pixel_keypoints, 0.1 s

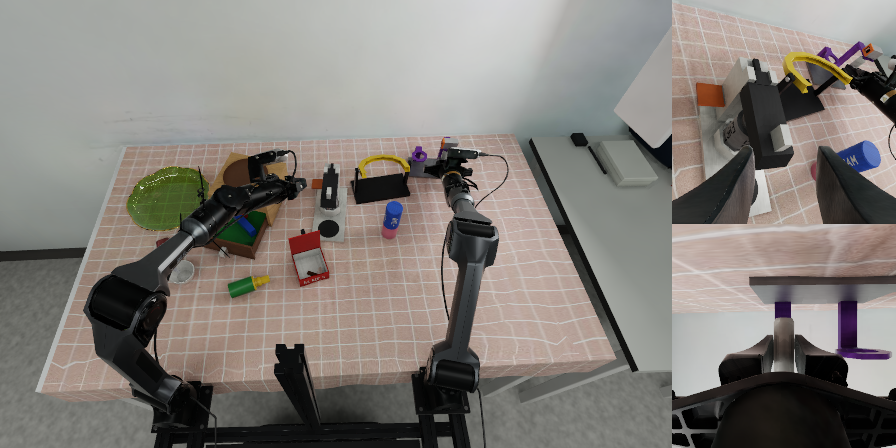R 347 -203 1205, 8 -54 84, -100 -8 4, 20. L -97 -97 917, 58 -26 77, 79 -5 -61, 33. Camera 950, 0 -55 -83

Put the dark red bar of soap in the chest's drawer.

R613431500611408501603407501 L423455502469439499451443504
